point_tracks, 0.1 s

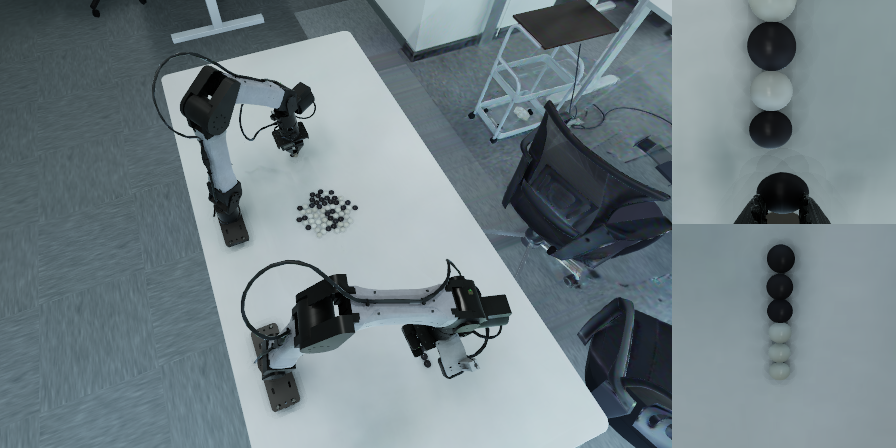R 216 257 854, -1 49 87, -93 31 -19, 93. L -137 -239 1229, 5 44 90, 92 -36 13, 15. Camera 994, 0 -49 -87
0: (444.1, 322.7, 0.750)
1: (452.0, 327.4, 0.865)
2: (408.3, 345.7, 0.844)
10: (288.5, 127.0, 1.122)
11: (299.2, 149.7, 1.232)
12: (289.4, 153.2, 1.227)

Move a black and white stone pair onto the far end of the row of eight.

0: (444.1, 322.7, 0.750)
1: (452.2, 327.4, 0.865)
2: (408.1, 345.7, 0.844)
10: (288.5, 127.3, 1.124)
11: (298.9, 150.3, 1.233)
12: (289.9, 153.4, 1.229)
